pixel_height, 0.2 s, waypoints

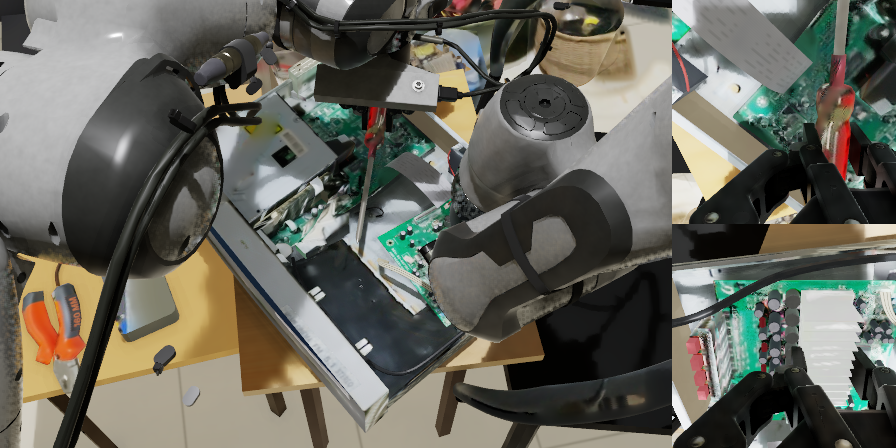R 112 844 459, -9 99 14, -85 0 -52, 38. L 17 827 653, 0 100 1, -99 0 15, 27. Camera 884, -4 86 52, 100 4 0

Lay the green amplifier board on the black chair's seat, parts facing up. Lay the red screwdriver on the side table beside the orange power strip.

R440265052500500500462 L369087125498496501473
